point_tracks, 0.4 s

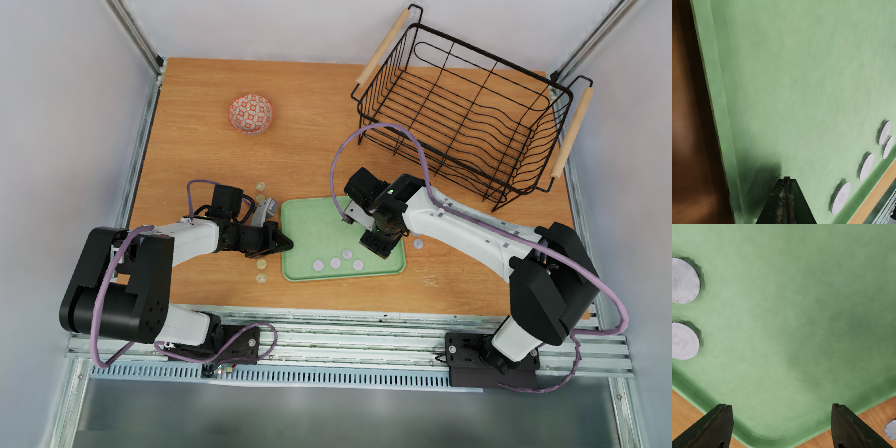R 101 39 793, -1 32 95, 56 -78 27, 47. L -113 49 833, 73 16 67, 69 -26 -68, 0. Camera 823, 1 -31 -95
0: (388.3, 224.4, 0.679)
1: (372.6, 253.0, 0.784)
2: (387.9, 229.6, 0.802)
10: (243.6, 237.5, 0.753)
11: (291.3, 243.5, 0.827)
12: (286.4, 245.3, 0.840)

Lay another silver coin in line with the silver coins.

0: (349.2, 234.0, 0.697)
1: (346.9, 263.3, 0.800)
2: (348.2, 235.2, 0.822)
10: (243.5, 239.2, 0.757)
11: (289.8, 245.9, 0.834)
12: (284.6, 247.8, 0.847)
